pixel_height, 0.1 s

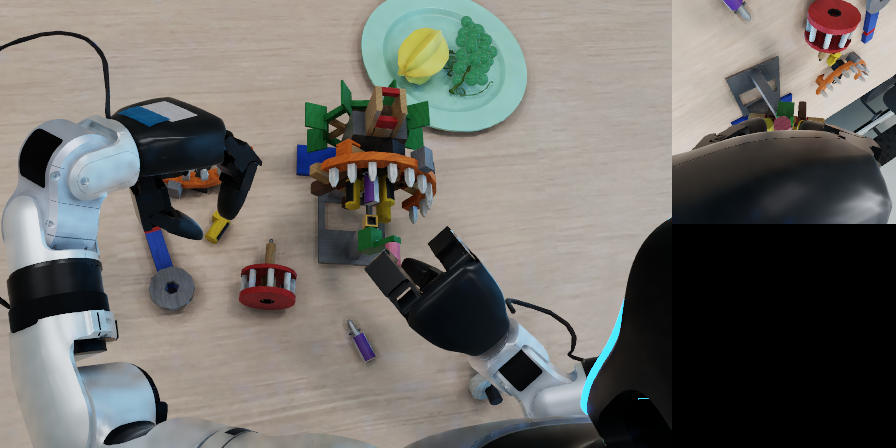R 178 606 248, -40 66 64, -86 -51 -1, 28, tips -34 67 133, -35 101 126, -59 42 53. L -11 545 251, 40 78 -48, 77 0 64, 21, tips 25 69 118, 25 98 120, 54 44 49. Camera 728, 17 89 42, 98 -19 0

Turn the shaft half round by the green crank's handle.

R393259118499501500498t500500500i500499500 L210219183500500500505i500499500
